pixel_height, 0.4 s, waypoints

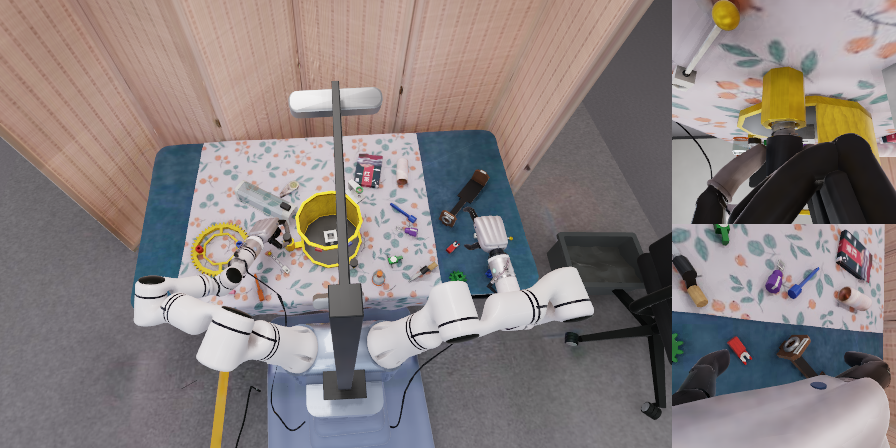R 394 1063 554, -43 77 47, -6 -55 83, 102, tips -12 71 143, -18 159 148, -26 82 95, -39 82 75, -57 86 66. L -186 1171 579, 79 61 -3, 4 0 100, 27, tips 15 94 115, 38 125 140, 39 81 90, 54 82 79, 65 87 60. Camera 1245, -1 88 48, 100 2 0

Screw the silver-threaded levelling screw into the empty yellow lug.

L287238074501527502489t500500500
